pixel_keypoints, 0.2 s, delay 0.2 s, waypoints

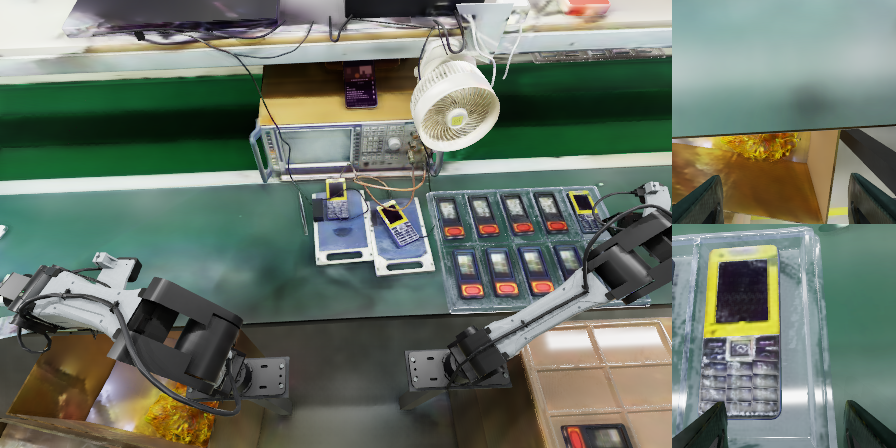R 685 -2 901, -5 -15 99, 100 0 5, 58. L -402 176 742, 2 24 97, 100 -1 -2, 62. Camera 842, -2 -51 -86

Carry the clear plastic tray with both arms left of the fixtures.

R828505497769491498798491495 L283587500337587504299589502
